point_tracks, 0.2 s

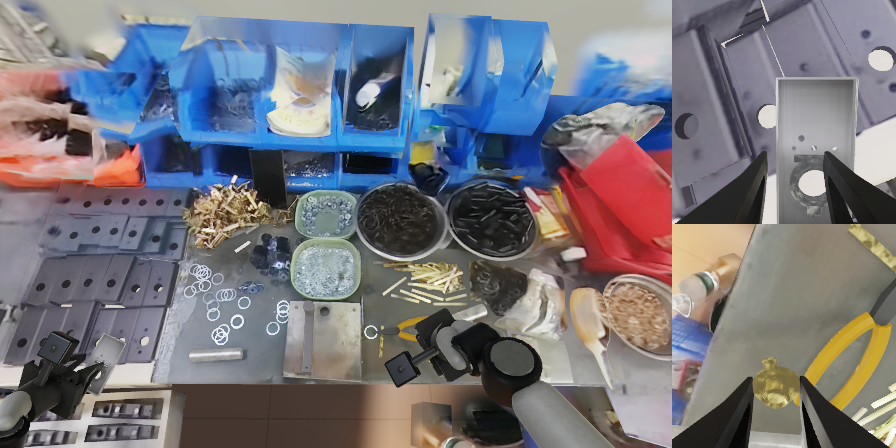R 185 238 676, 2 48 88, -45 -78 44, 29. L -475 269 702, 14 -14 98, 91 40 -8, 36. Camera 757, -2 -48 -88
0: (452.8, 339.6, 0.571)
1: (443.4, 365.1, 0.666)
2: (428.5, 340.5, 0.687)
10: (28.9, 402.6, 0.585)
11: (101.9, 370.2, 0.700)
12: (76.7, 357.6, 0.704)

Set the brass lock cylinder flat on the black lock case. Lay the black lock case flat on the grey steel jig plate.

0: (452.6, 339.6, 0.571)
1: (440.6, 360.5, 0.669)
2: (431.1, 344.8, 0.683)
10: (30.6, 401.2, 0.578)
11: (105.0, 370.5, 0.693)
12: (78.4, 356.8, 0.699)
